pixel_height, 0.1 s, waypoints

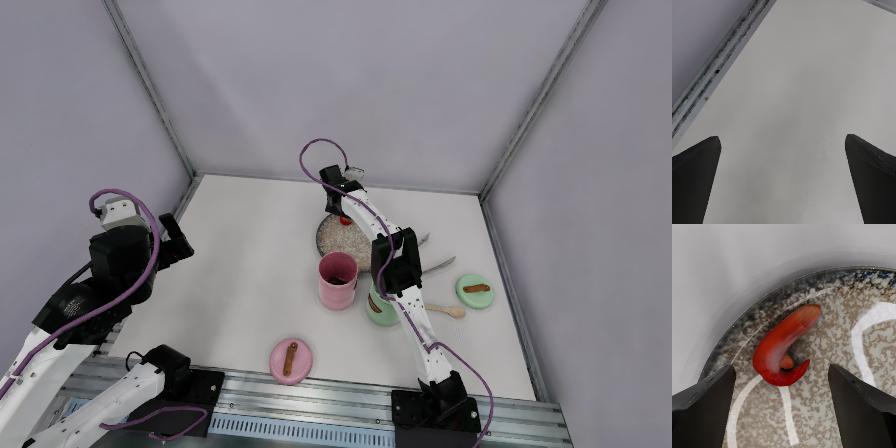R 52 771 670, 25 74 62, 94 -2 -35, 67. L -375 537 372, -33 32 89, 92 -7 37, 89. Camera 834, 1 78 62, 100 -2 0

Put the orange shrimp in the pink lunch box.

R347216040501501501501 L159242297500500500500
